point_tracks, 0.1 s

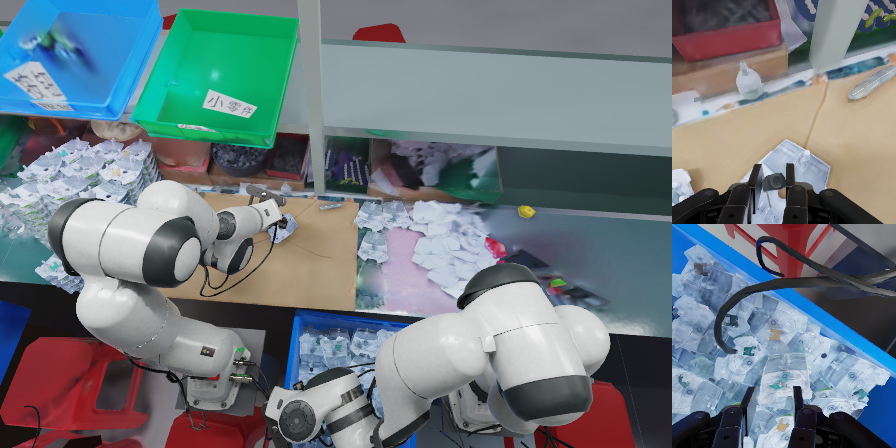R -69 501 968, 0 40 92, -46 -81 35, 35. L -199 -26 1185, 21 -9 97, 92 36 -17, 24. Camera 1155, 0 -40 -91
0: (307.6, 409.8, 0.858)
1: (315.2, 416.1, 0.958)
2: (306.5, 396.3, 0.977)
10: (262.3, 219.1, 1.068)
11: (282.9, 218.6, 1.181)
12: (271.4, 213.9, 1.188)

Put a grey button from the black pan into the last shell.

0: (307.6, 409.7, 0.858)
1: (315.2, 416.1, 0.958)
2: (306.5, 396.4, 0.977)
10: (266.7, 225.5, 1.102)
11: (282.7, 225.4, 1.218)
12: (277.6, 223.2, 1.222)
